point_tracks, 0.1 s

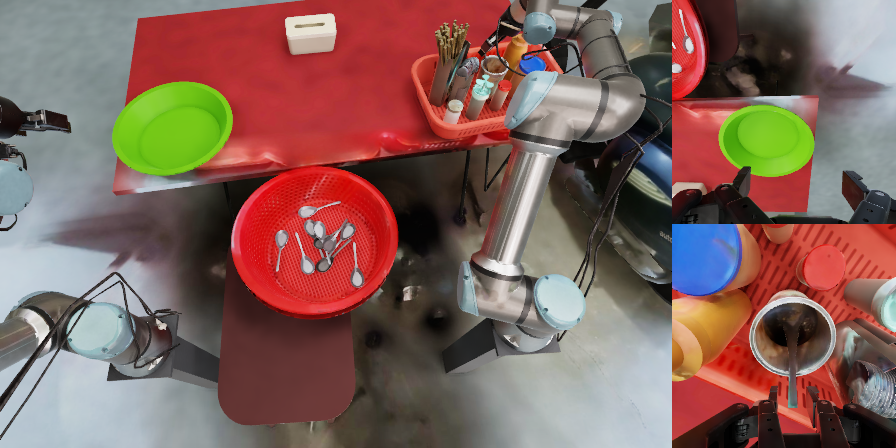R 491 -573 1304, -23 19 96, -73 62 -29, 32. L -603 -197 829, -2 -6 100, -100 8 -1, 88. Camera 1072, -2 -45 -89
0: (509.3, 25.0, 1.189)
1: (490.5, 45.5, 1.311)
2: (480.8, 53.3, 1.296)
10: (-0.3, 117.8, 0.710)
11: (21.3, 131.6, 0.829)
12: (73.2, 127.7, 0.830)

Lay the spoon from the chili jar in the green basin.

0: (507.1, 27.6, 1.199)
1: (488.4, 48.0, 1.321)
2: (479.3, 55.3, 1.307)
